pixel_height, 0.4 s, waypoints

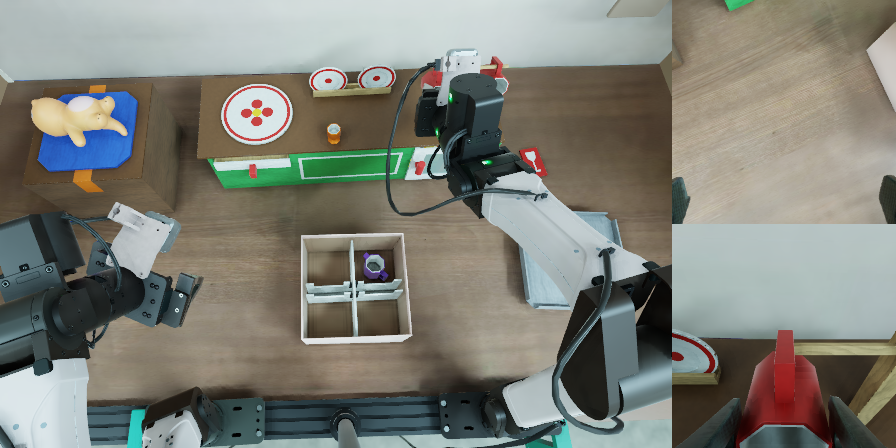R 177 565 454, -3 41 91, 100 -1 4, 38. L -239 562 138, 18 87 46, 93 0 -36, 92. Camera 791, 0 94 35, 100 0 0

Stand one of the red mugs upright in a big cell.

R423120233473498501494 L166272229500500500501
